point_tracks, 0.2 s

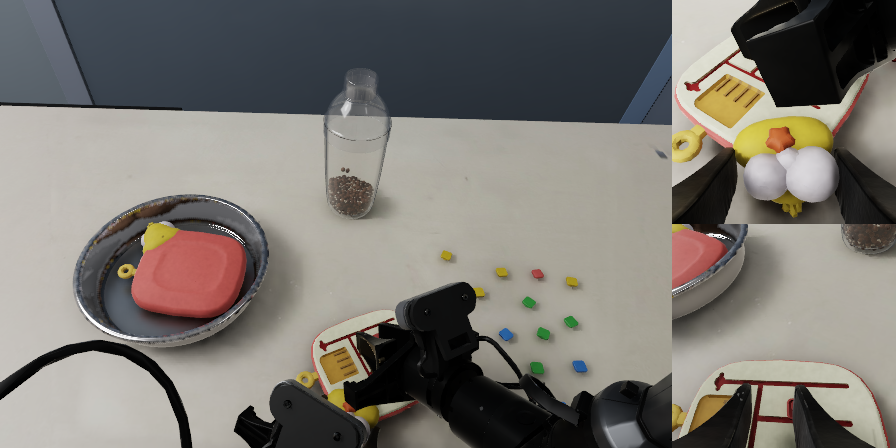R 43 128 512, -54 -17 82, 84 -20 51, 23. L 9 208 472, 41 -15 90, 85 41 -32, 57. Camera 509, 4 -68 -73
0: (454.7, 386.9, 0.414)
1: (358.8, 343.5, 0.502)
2: (388.8, 331.3, 0.523)
10: (285.4, 505.6, 0.364)
11: (376.9, 444.6, 0.460)
12: (313.3, 404.0, 0.484)

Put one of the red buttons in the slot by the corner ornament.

0: (464.7, 395.0, 0.413)
1: (368.4, 349.1, 0.503)
2: (398.8, 333.4, 0.523)
10: (285.5, 505.4, 0.364)
11: (359.4, 433.1, 0.466)
12: (329.7, 414.2, 0.478)
